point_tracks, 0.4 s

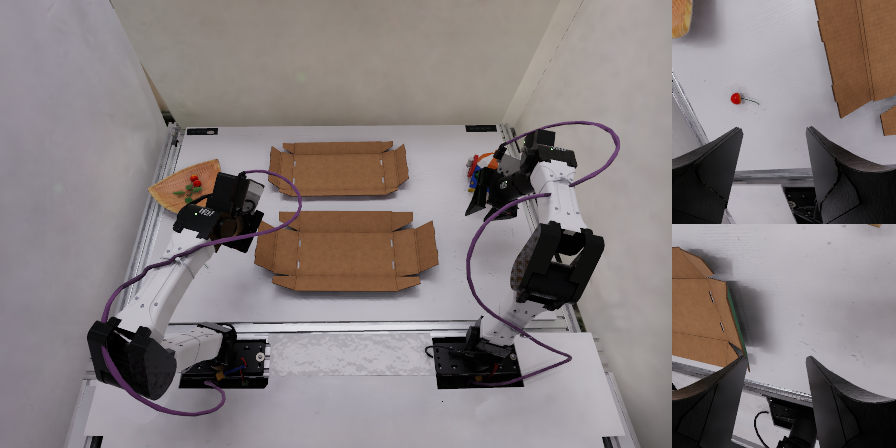R 362 -29 944, -32 21 92, 92 29 25, 54. L -256 29 902, -12 -3 99, 91 41 12, 59. Camera 937, -1 -51 -86
0: (514.3, 199.8, 0.833)
1: (466.3, 208.3, 0.934)
2: (490.4, 217.0, 0.953)
10: (221.4, 239.5, 0.783)
11: (246.0, 242.4, 0.907)
12: (215.3, 229.2, 0.897)

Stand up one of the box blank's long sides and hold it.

0: (501.7, 200.3, 0.860)
1: (450.7, 219.2, 0.922)
2: (464.7, 219.5, 0.966)
10: (250.5, 276.4, 0.747)
11: (272.4, 268.7, 0.869)
12: (256.7, 248.1, 0.860)
